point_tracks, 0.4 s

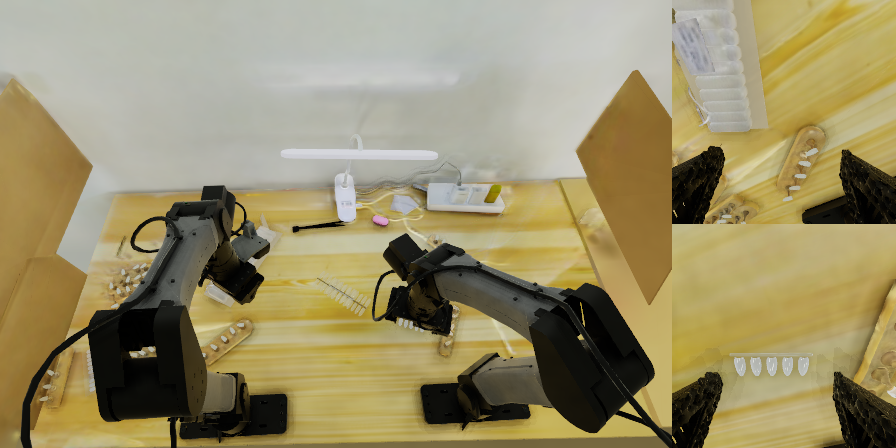R 167 210 818, 2 57 82, 95 23 -19, 79. L -208 130 794, 1 56 83, 83 46 -31, 82. Camera 828, -1 -55 -84
0: (424.0, 300.0, 0.719)
1: (391.7, 316.3, 0.827)
2: (438.2, 329.4, 0.809)
10: (220.4, 258.9, 0.695)
11: (254.1, 300.0, 0.778)
12: (217.0, 274.9, 0.810)

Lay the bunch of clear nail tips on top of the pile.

0: (422.2, 301.7, 0.730)
1: (389.9, 317.2, 0.838)
2: (435.8, 330.2, 0.821)
10: (220.4, 258.9, 0.695)
11: (254.1, 300.0, 0.778)
12: (217.1, 274.9, 0.810)
